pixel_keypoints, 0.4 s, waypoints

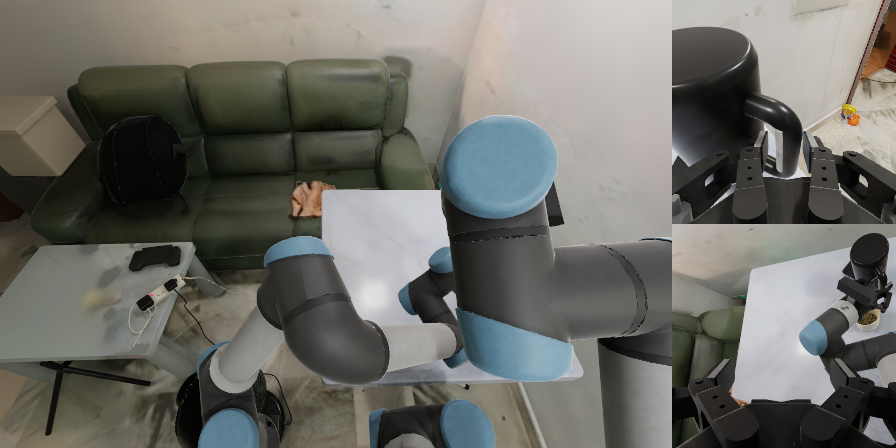R 211 -15 492, 33 10 94, 13 98 -15, 85. L 465 289 780, 69 71 13, -56 65 -51, 32. Camera 1259, 0 -62 -78

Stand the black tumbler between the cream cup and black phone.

R636468500622438501635536499 L635606510662665510668641510
